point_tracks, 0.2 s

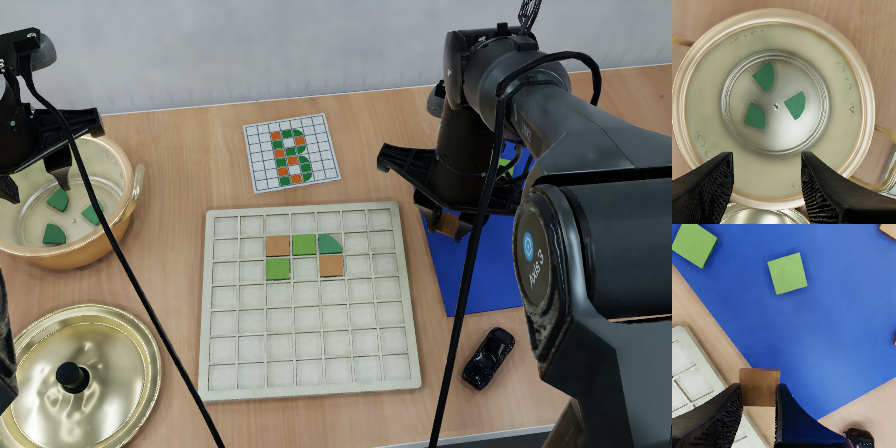R 118 -1 693, 1 53 84, 90 37 -24, 24. L -294 -41 653, -4 43 90, 94 -29 18, 44. Camera 655, 0 -52 -86
0: (467.3, 151.0, 0.592)
1: (429.9, 215.5, 0.699)
2: (469.0, 230.8, 0.688)
10: (-16.4, 111.4, 0.545)
11: (70.2, 173.1, 0.659)
12: (3.9, 191.5, 0.647)

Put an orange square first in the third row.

0: (423.7, 165.1, 0.582)
1: (397.9, 235.8, 0.685)
2: (433.4, 245.3, 0.676)
10: (-16.4, 111.6, 0.545)
11: (70.5, 173.3, 0.659)
12: (3.8, 191.8, 0.647)
